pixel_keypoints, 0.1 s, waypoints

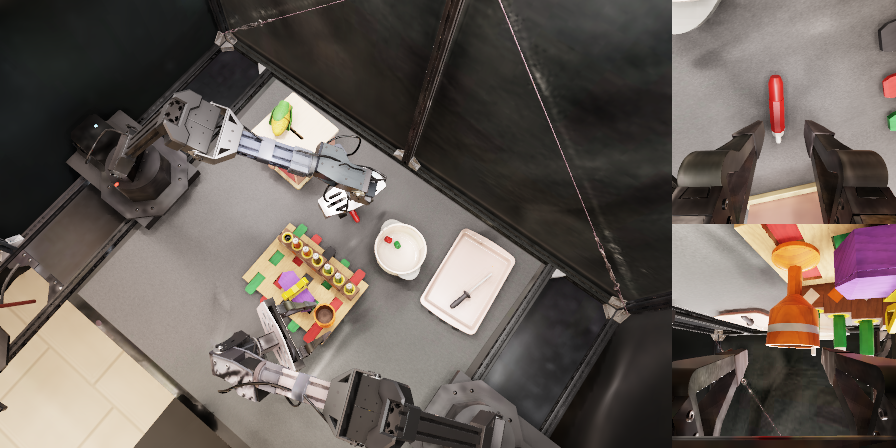R -34 198 987, 79 -23 57, -46 -84 30, 59. L 30 -42 1124, -8 15 98, -88 46 -14, 33. Camera 1107, -1 -29 -96

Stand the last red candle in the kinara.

R433721464494713467475655469 L516439490504476488526458488
